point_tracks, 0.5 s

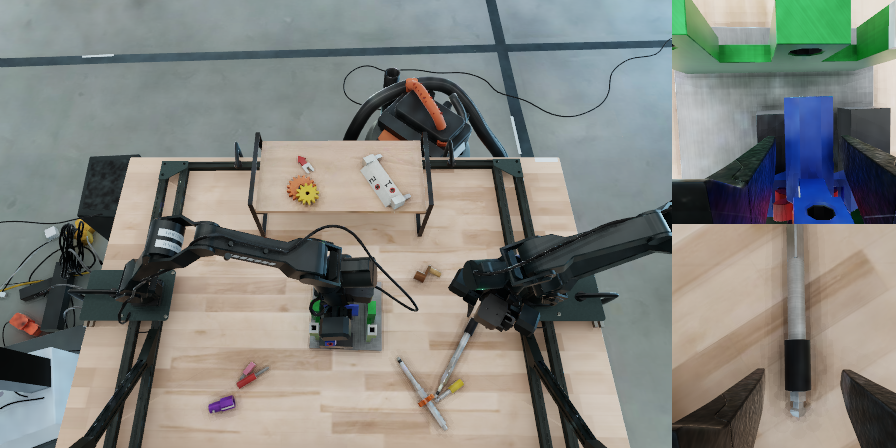R 321 210 969, -18 68 71, -83 -50 26, 41. L 20 190 972, 27 54 79, -5 83 -55, 35. Camera 1042, -2 -43 -90
0: (504.2, 287.1, 0.884)
1: (492.1, 325.7, 0.961)
2: (467.3, 310.7, 0.977)
10: (329.6, 285.8, 0.877)
11: (344.3, 320.6, 0.957)
12: (345.3, 297.6, 0.988)

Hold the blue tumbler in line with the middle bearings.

0: (503.0, 286.5, 0.892)
1: (491.9, 324.4, 0.970)
2: (467.2, 310.3, 0.985)
10: (330.1, 286.3, 0.879)
11: (344.8, 315.9, 0.965)
12: (345.4, 302.7, 0.983)
